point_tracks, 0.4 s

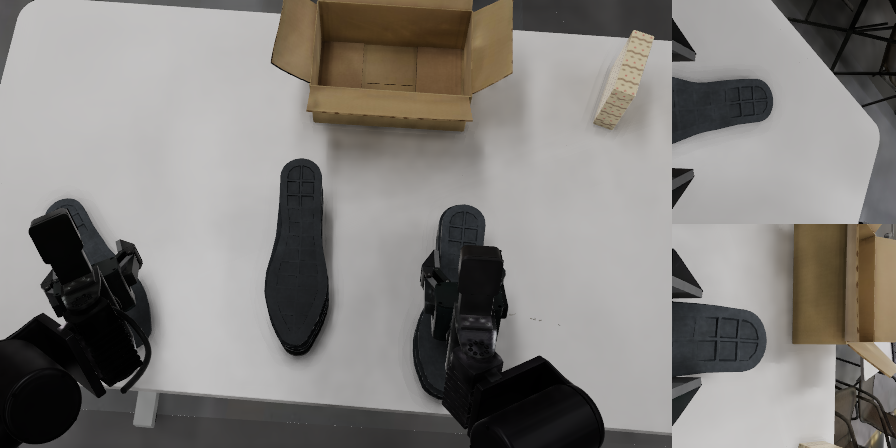R 161 51 1077, 6 -56 82, 100 6 -3, 60. L -314 50 1072, -31 -34 89, 90 -40 16, 78. Camera 1094, 0 -36 -93
0: (467.6, 325.3, 0.978)
1: (430.0, 261.7, 1.079)
2: (492.1, 265.4, 1.076)
10: (95.9, 302.6, 0.966)
11: (127.2, 247.3, 1.080)
12: (54.5, 278.9, 1.065)

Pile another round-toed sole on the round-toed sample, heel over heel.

0: (467.4, 325.3, 0.979)
1: (440.7, 262.5, 1.078)
2: (481.1, 264.9, 1.077)
10: (93.0, 297.8, 0.970)
11: (119.5, 243.2, 1.085)
12: (48.1, 279.3, 1.067)
